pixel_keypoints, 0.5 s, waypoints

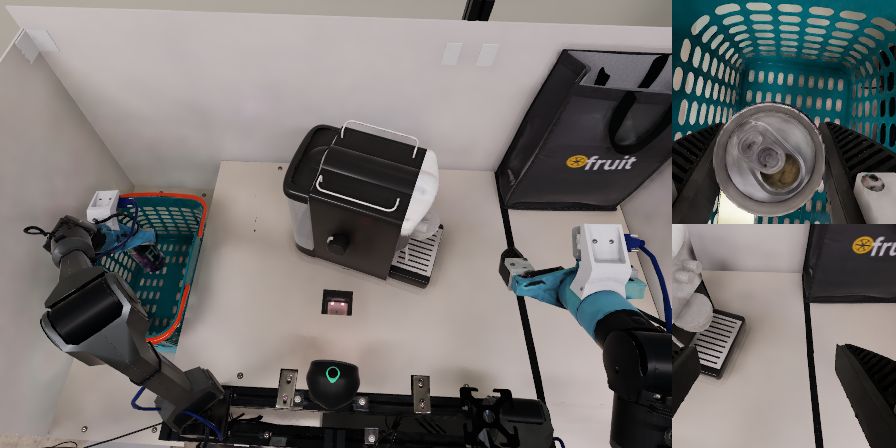R 330 51 644, 6 -36 93, 100 1 -6, 93. L -469 38 967, -2 5 100, 100 -5 2, 56. Camera 1072, 1 -51 -86

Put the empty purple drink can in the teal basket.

R749609500 L289545566326542558298544558
